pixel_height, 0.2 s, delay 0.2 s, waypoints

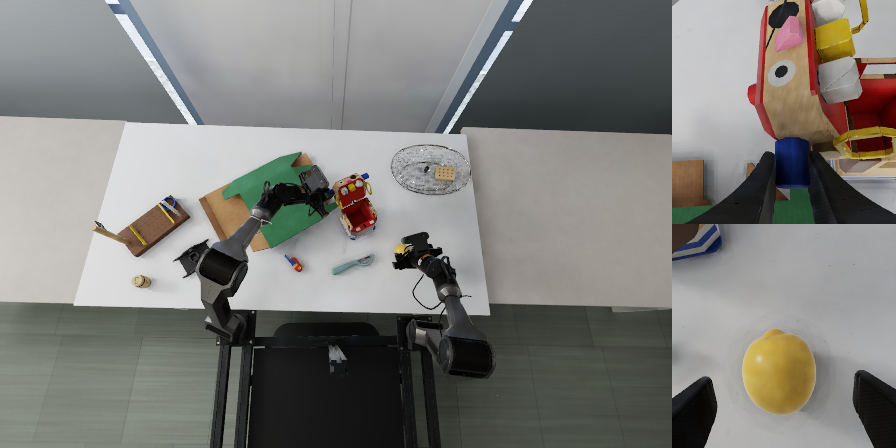R 279 1025 248, -15 88 46, 95 0 31, 81. L 0 947 428, 64 69 35, 47 1 -88, 20. Camera 1108, 3 95 32, 100 -3 0

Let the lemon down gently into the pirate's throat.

R404257052492507502501 L327194161500500500480
